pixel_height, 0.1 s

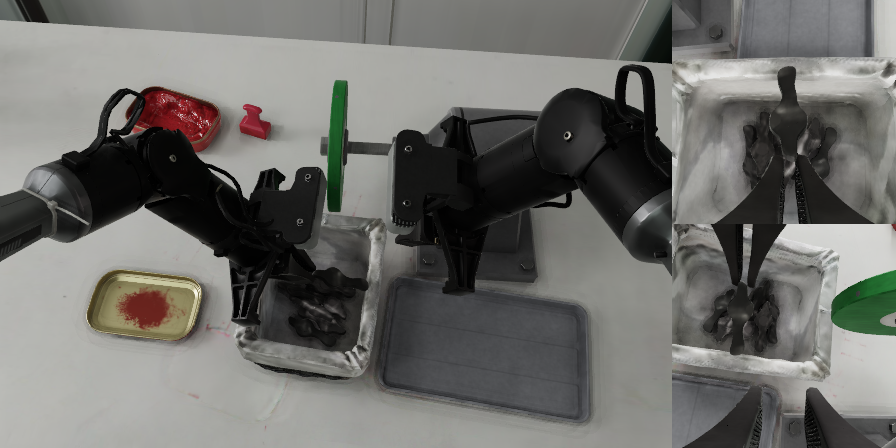R 74 532 332, -48 85 21, 5 -22 98, 22. L -37 603 317, 54 84 1, -12 9 -99, 6. Camera 724, 0 85 53, 100 0 0

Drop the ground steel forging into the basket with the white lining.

R456253174493501497501 L288282123504493522494
